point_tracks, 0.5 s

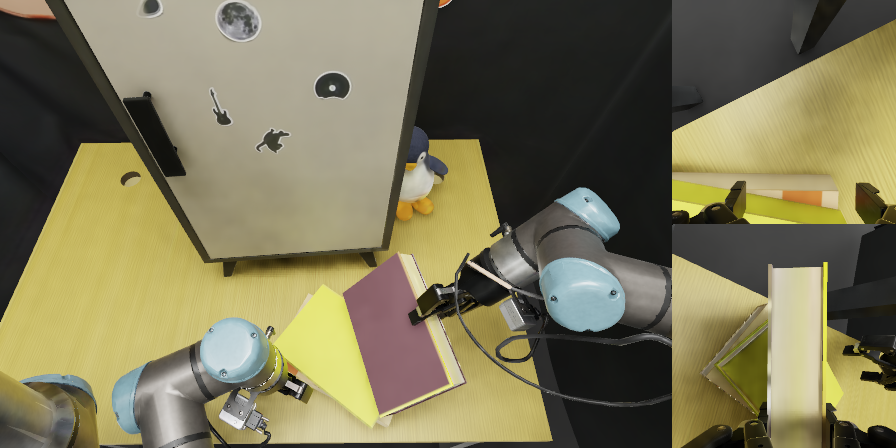R 153 161 716, -58 57 59, -77 -15 -62, 43. L -109 293 779, 5 46 89, -90 -37 25, 87. Camera 918, -1 -53 -84
0: (478.6, 283.8, 0.646)
1: (435.8, 317.4, 0.736)
2: (412.4, 317.2, 0.697)
10: (264.8, 370.9, 0.672)
11: (253.8, 367.1, 0.792)
12: (302.8, 393.6, 0.766)

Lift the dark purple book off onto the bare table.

0: (508.4, 288.5, 0.643)
1: (453.4, 318.3, 0.724)
2: (445.1, 317.3, 0.710)
10: (264.9, 370.9, 0.672)
11: (253.8, 367.0, 0.792)
12: (303.1, 393.6, 0.766)
